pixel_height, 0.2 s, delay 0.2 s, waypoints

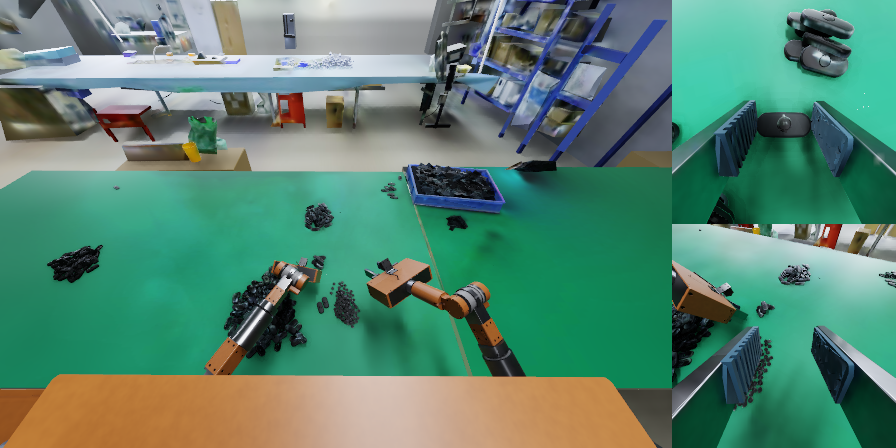R 127 634 403, -45 58 68, 84 0 55, 41. L -120 809 497, 12 86 49, 97 0 -24, 43. Base. Camera 835, 0 72 69, 100 0 0

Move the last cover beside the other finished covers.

R374269201500500500499 L307277033500507500498 B500500500
